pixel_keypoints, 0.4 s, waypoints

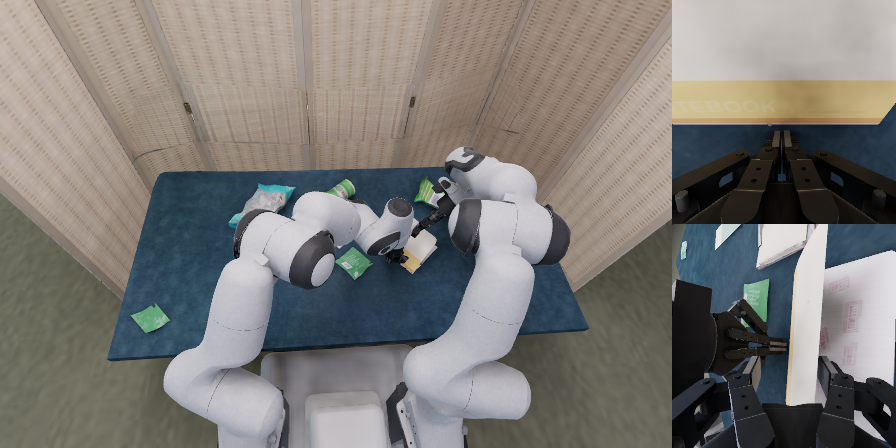R 282 20 1271, -69 61 40, 44 -9 89, 51. L 191 121 1302, 4 51 86, 73 57 -38, 1. Camera 1165, 2 -56 -83

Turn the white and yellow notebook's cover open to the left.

R605475480576512497582506487 L554529456552556461549553458
